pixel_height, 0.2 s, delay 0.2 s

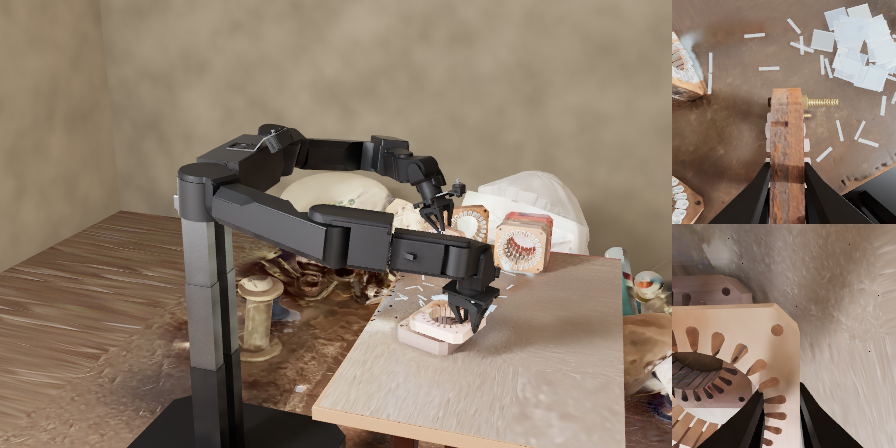R 280 749 1432, 5 99 10, 77 2 -64, 23. L 282 697 1863, 32 88 -34, -71 -1 -70, 22. Base. Camera 818, 0 34 94, 100 0 0

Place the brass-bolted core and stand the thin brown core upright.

R474317091500501496477 L448222146496500494478 B500500500
